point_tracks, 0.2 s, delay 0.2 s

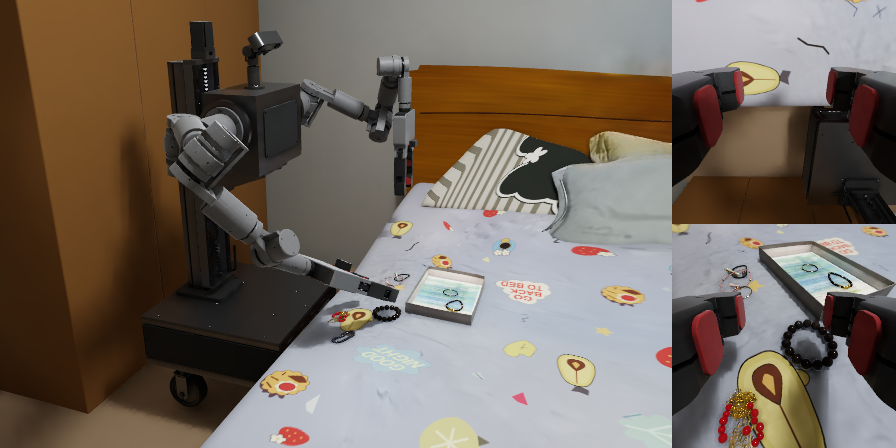R 121 189 1724, 67 26 69, 66 23 -72, 106. L 257 -139 2244, 3 95 31, -35 29 -89, 106. Base. Camera 1391, 0 -94 -34
0: (350.7, 280.6, 1.641)
1: (362.7, 282.3, 1.769)
2: (393.2, 295.4, 1.679)
10: (404.1, 156.3, 2.207)
11: (399.5, 191.6, 2.188)
12: (407.9, 183.6, 2.299)
base: (0.000, 0.000, 0.000)

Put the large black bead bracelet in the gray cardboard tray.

0: (353.3, 285.8, 1.636)
1: (366.5, 286.5, 1.763)
2: (396.4, 300.5, 1.671)
10: (404.1, 156.3, 2.207)
11: (399.5, 191.5, 2.188)
12: (407.9, 183.6, 2.299)
